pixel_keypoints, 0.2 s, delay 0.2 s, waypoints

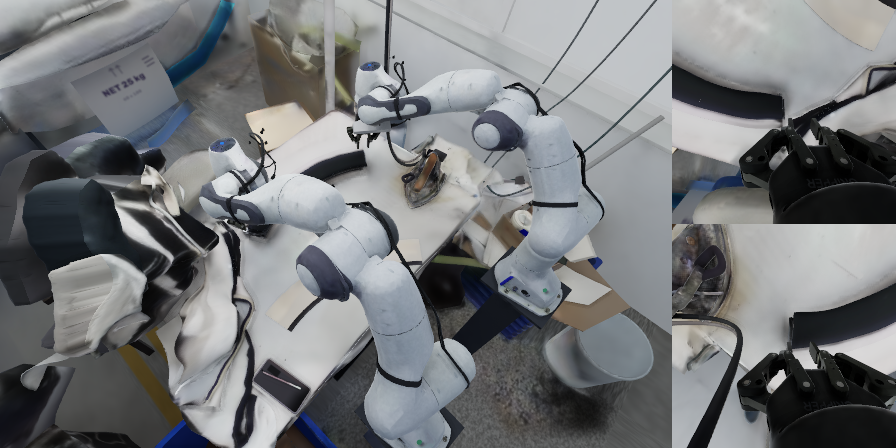R 109 -317 1431, 1 56 83, -99 10 -6, 36. L -301 -4 1190, -3 58 81, -31 77 -56, 35. Camera 1139, 0 -56 -83

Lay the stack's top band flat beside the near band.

R529347500533381499522383500 L407461531413502534418486527
